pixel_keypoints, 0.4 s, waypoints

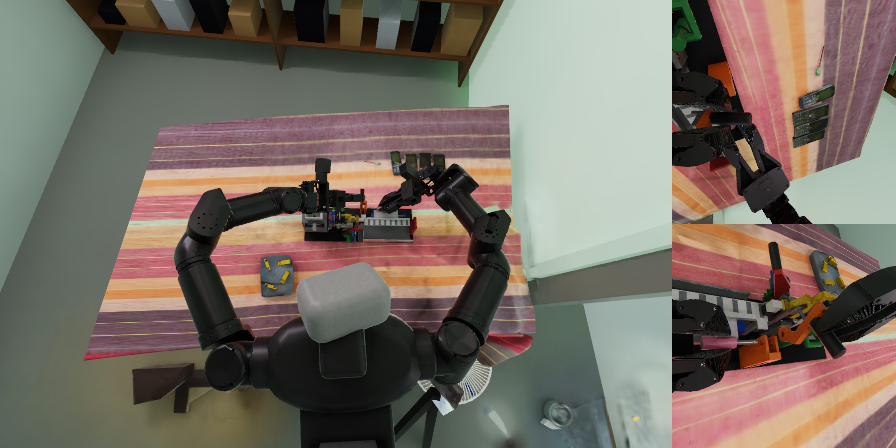R 175 -63 1262, -70 37 61, 1 -85 53, 14. L 92 -98 1183, 72 -9 69, 69 12 -71, 15. Camera 1286, -2 -30 -96

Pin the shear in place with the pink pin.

R570456500545479503544472497 L504462503531460508526460499
